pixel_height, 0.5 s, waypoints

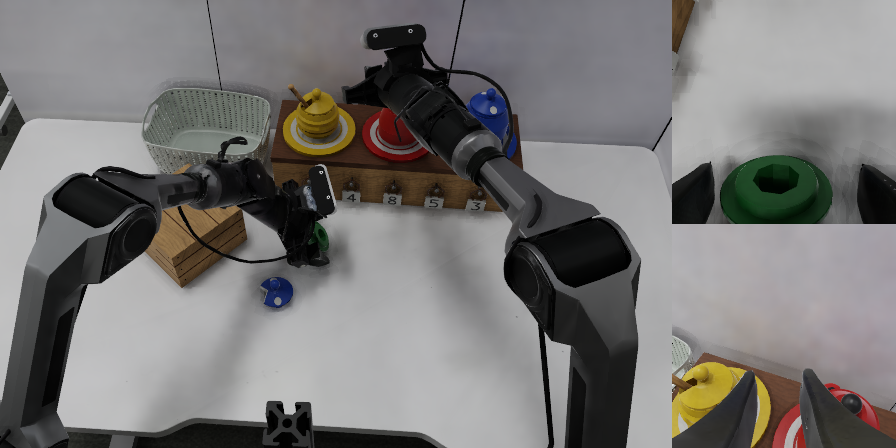R 62 625 757, -25 41 88, 96 0 27, 22. L -30 866 636, 47 86 19, 14 15 -98, 74. Camera 891, 0 79 61, 100 0 0

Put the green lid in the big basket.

R379072266500500500499 L318236026501500500498
